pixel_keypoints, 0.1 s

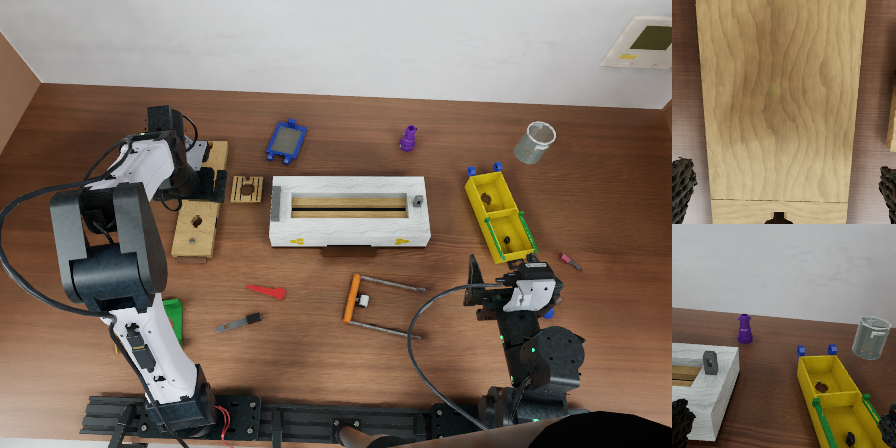R 271 62 705, -3 -86 52, 100 -5 -2, 89. L -289 -62 912, -1 22 97, 100 3 0, 89. Camera 836, 2 -45 -89

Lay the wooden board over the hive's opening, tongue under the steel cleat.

R683665500 L342424490390452492334450492
